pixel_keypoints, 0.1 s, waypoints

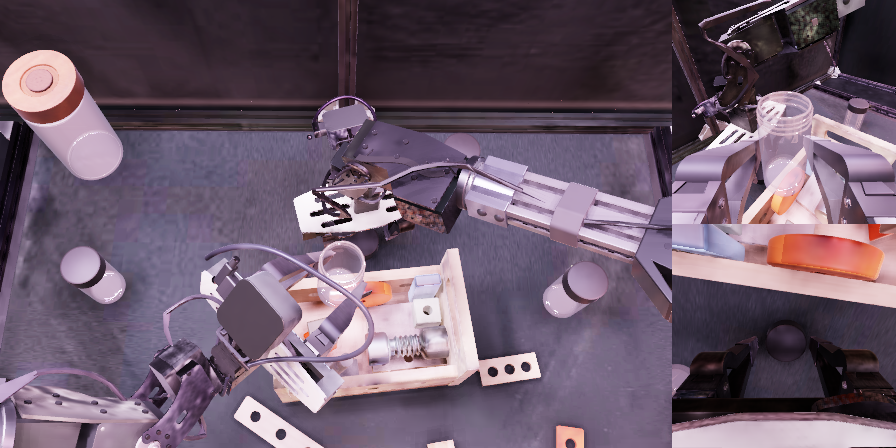R 33 15 773, 1 36 93, -97 23 -8, 52. L 4 48 593, 69 -55 47, 70 67 -24, 36. Camera 752, 0 -36 -93

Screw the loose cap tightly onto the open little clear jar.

R531462507556509506497530506 L409701500512586507497565492
